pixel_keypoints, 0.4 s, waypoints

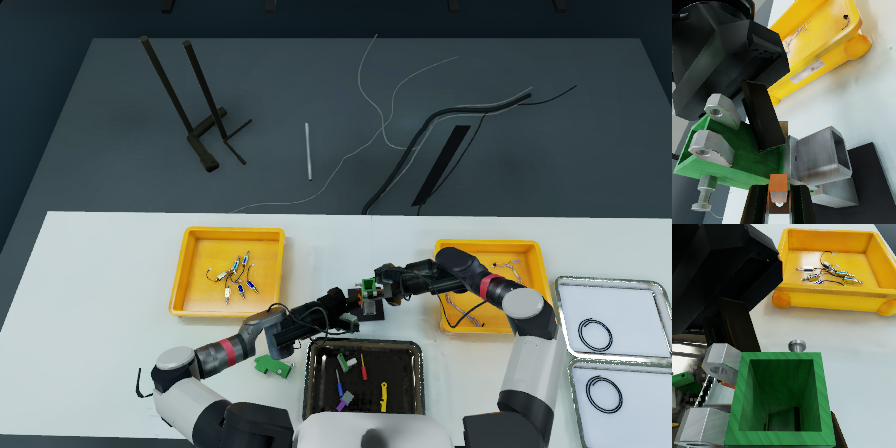R 101 190 1185, -85 28 44, -7 -89 45, 36. L 59 224 1173, 85 -22 48, 7 95 32, 9. Camera 1309, -2 -45 -89

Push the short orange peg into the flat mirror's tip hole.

R573583500535602507535592493 L485634507520618505520609508
